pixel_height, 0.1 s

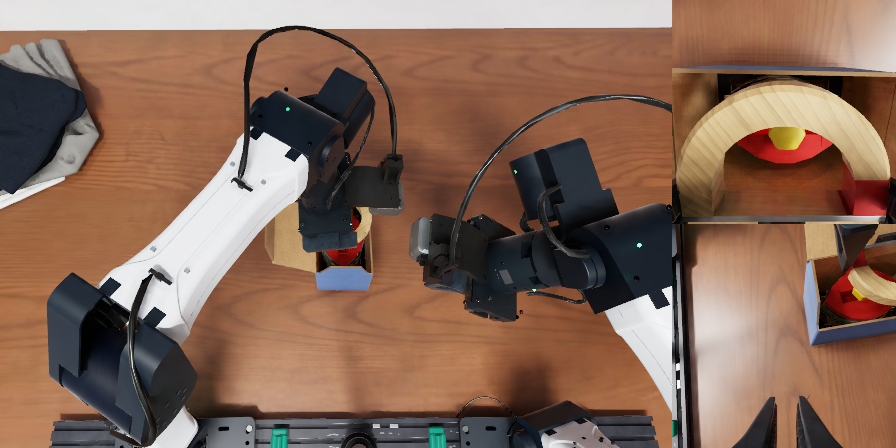R 119 562 135, -60 80 5, 15 5 99, 11. L 2 632 240, 20 98 1, 6 -1 -100, 82. Camera 795, 0 94 34, 100 0 0

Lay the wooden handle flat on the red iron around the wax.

R436284211501490495489 L331218150499502504493
